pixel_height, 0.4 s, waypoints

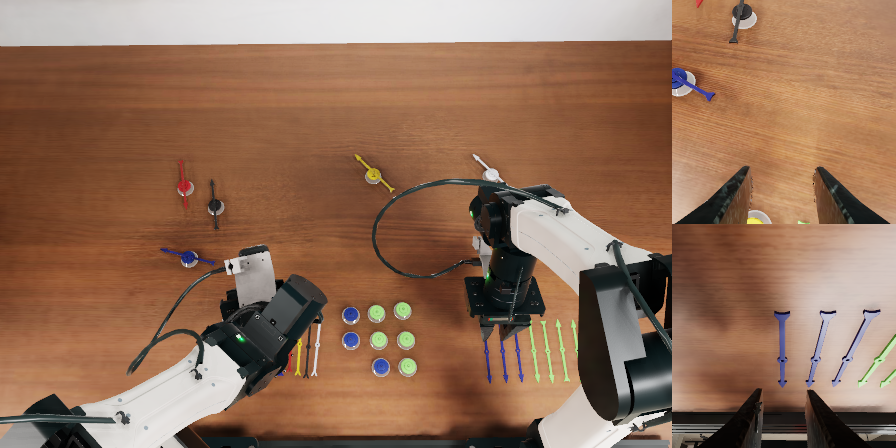R 229 850 176, 1 91 -42, 100 -1 1, 23. L -129 837 240, -19 72 67, 97 4 23, 35. Camera 897, -1 92 38, 100 1 0

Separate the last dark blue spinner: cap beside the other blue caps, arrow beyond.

R494324058502500501501 L226268069507453501499
